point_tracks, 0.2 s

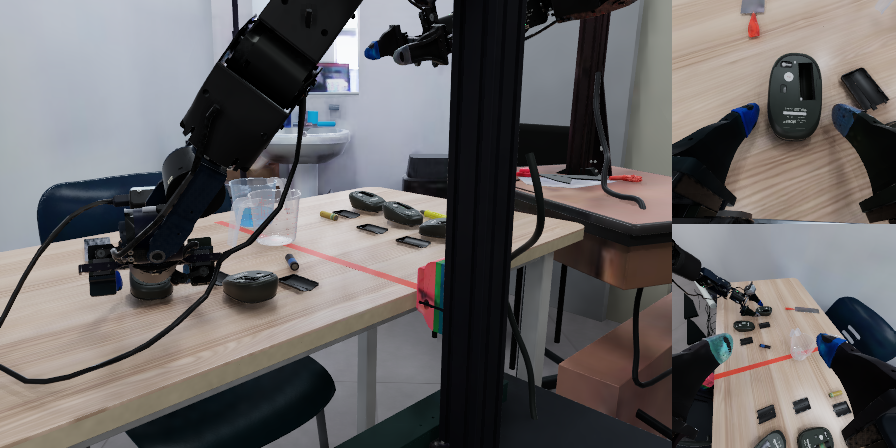R 75 -275 958, -88 38 -29, -41 -31 86, 91. L -247 75 790, -29 33 90, 94 -7 33, 79. Camera 289, 0 -97 -24
0: (442.6, 34.8, 0.993)
1: (398.9, 57.7, 0.911)
2: (366.2, 53.6, 1.005)
10: (153.6, 254.3, 0.682)
11: (190.6, 275.9, 0.807)
12: (113.5, 283.7, 0.774)

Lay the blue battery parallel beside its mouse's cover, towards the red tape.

10: (155.3, 254.0, 0.684)
11: (192.4, 275.2, 0.808)
12: (115.3, 283.5, 0.776)
